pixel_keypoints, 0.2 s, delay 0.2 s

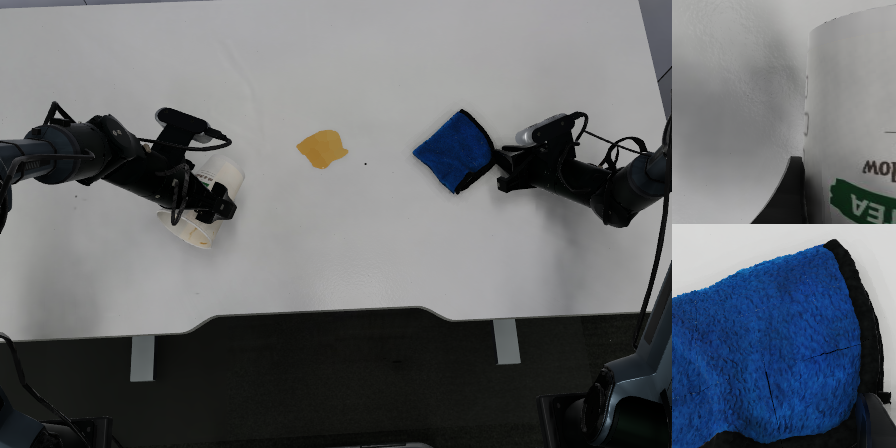R 273 -112 1007, -50 -34 80, 84 -42 35, 15. L -184 -31 880, 35 24 91, 85 33 -41, 72. Camera 942, 0 -31 -95

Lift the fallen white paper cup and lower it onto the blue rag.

R723433505659410508673400506 L320429498395482498352455496
